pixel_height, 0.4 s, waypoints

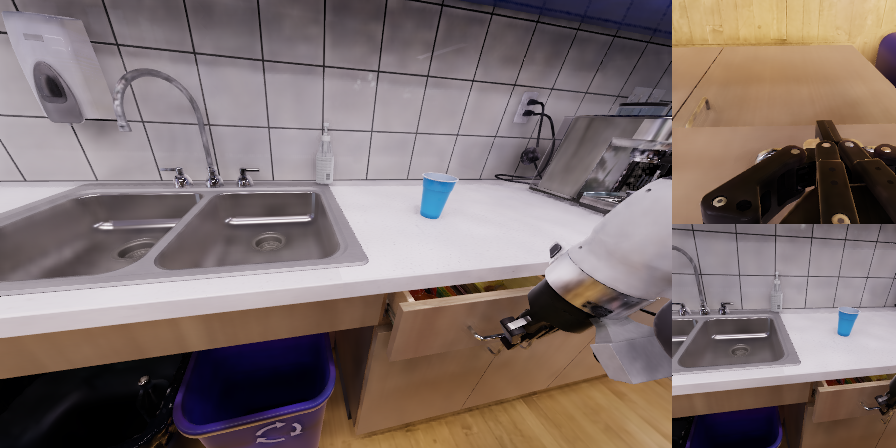R 356 372 260, -4 98 20, -98 -1 -20, 0. Camera 441, 2 46 89, 100 -5 0

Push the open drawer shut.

R485322058511500502500
